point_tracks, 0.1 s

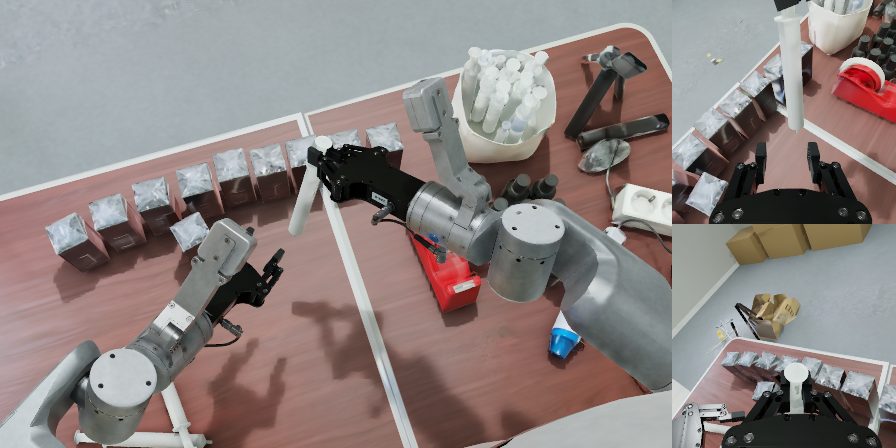R -16 -79 794, -78 -43 45, 63 -48 61, 10. L -92 31 835, 44 -51 74, 82 57 -8, 38. Camera 1012, 0 -33 -94
0: (409.4, 198.7, 0.740)
1: (313.7, 160.4, 0.785)
2: (330.7, 149.1, 0.804)
10: (200.6, 310.8, 0.746)
11: (278.3, 264.0, 0.832)
12: (239.4, 236.2, 0.837)

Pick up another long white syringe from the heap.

0: (416.0, 197.6, 0.739)
1: (330.0, 150.1, 0.793)
2: (342.4, 143.6, 0.805)
10: (192.2, 316.5, 0.745)
11: (268.3, 276.5, 0.839)
12: (232.6, 244.1, 0.839)
